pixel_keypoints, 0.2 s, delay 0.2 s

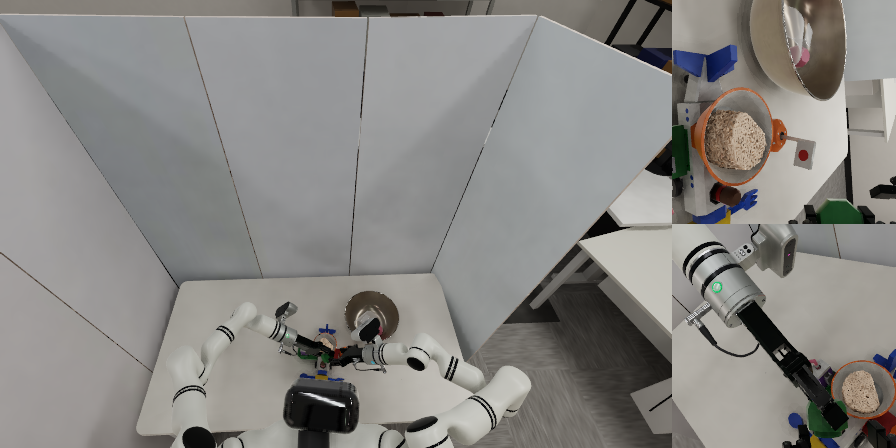R 9 435 1066, -66 30 69, 63 -29 72, 54. L -33 445 1106, 80 51 32, 57 -46 -68, 39. Camera 1295, 1 -66 -75

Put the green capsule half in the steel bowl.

R520695524488707519503686525 L461673500494692505487695495
